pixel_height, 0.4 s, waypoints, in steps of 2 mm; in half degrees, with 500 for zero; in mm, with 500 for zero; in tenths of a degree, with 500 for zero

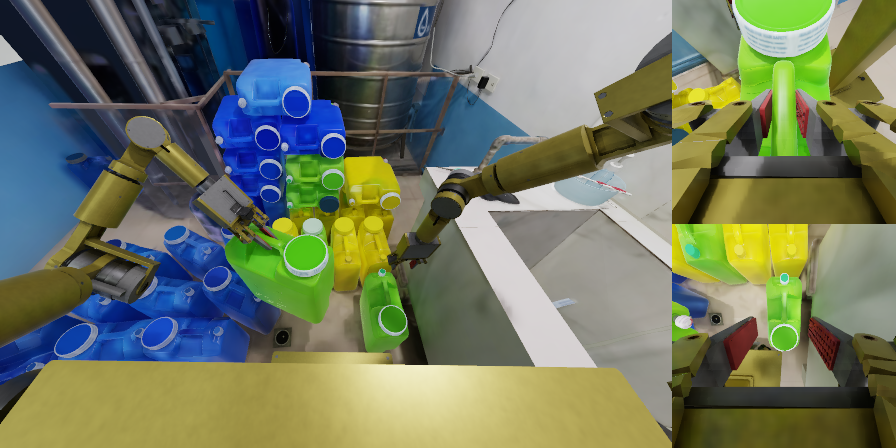R 244 653 384, 1 99 16, 100 -2 5, 58. L -180 489 361, 57 80 -18, -38 7 -92, 22. Base. Camera 1317, 1 75 66, 100 -2 0

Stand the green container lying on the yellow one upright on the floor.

R402266332500500500501 L297249359493471493478 B500500500
